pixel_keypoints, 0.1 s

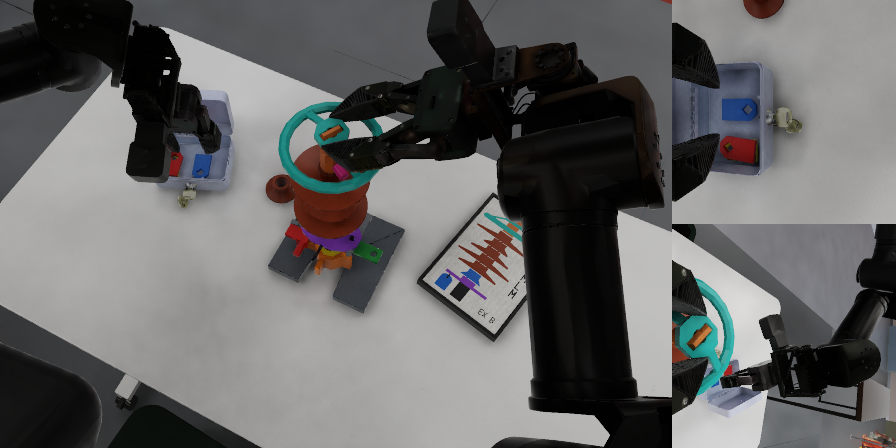R -3 -102 730, -84 7 54, 21 -87 44, 38. L -233 -123 1045, 1 29 96, -100 -6 3, 44. Camera 954, 0 -46 -89

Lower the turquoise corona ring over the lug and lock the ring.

R592349512492398514501350506 L339337500337385500378389500
